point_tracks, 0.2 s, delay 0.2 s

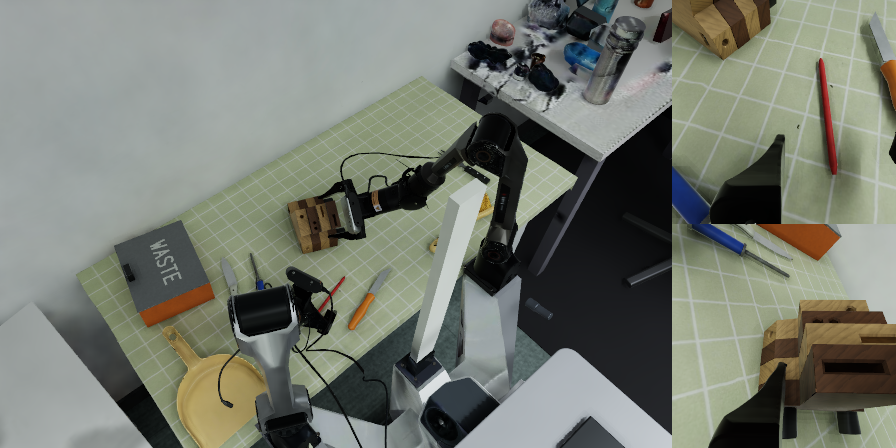R -18 -19 1343, -84 23 49, -25 -97 3, 89. L -46 185 1255, 38 -2 92, 84 43 -33, 87. Camera 1147, 0 -61 -79
0: (371.8, 204.0, 1.284)
1: (334.3, 237.9, 1.342)
2: (323.3, 194.3, 1.345)
10: (291.8, 314.8, 1.144)
11: (335.4, 316.9, 1.237)
12: (296.6, 294.6, 1.272)

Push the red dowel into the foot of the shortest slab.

0: (371.1, 204.0, 1.284)
1: (333.4, 237.7, 1.342)
2: (322.5, 194.0, 1.344)
10: (291.9, 313.7, 1.143)
11: (335.8, 315.2, 1.236)
12: (297.1, 292.5, 1.272)
